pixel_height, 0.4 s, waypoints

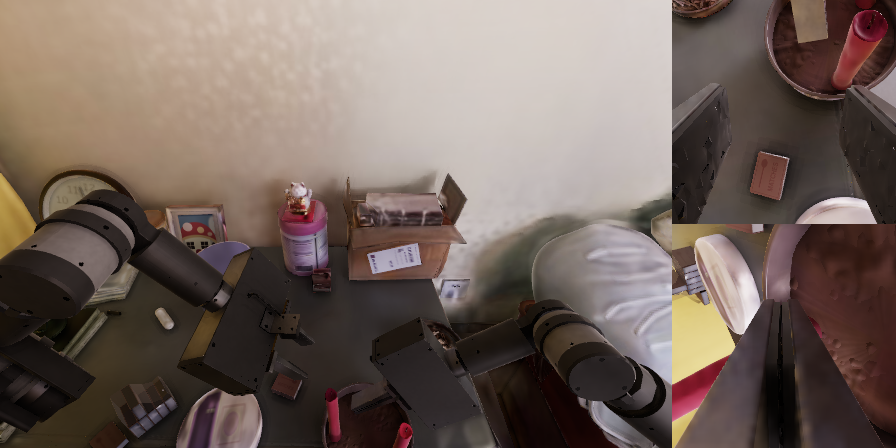R 41 495 225, -79 61 -4, 60 76 -24, 0. L -52 405 248, 54 84 5, -12 13 -98, 42. Base. Camera 583, 0 56 83, 100 0 0

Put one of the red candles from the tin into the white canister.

R361402088 L304377190484506494499
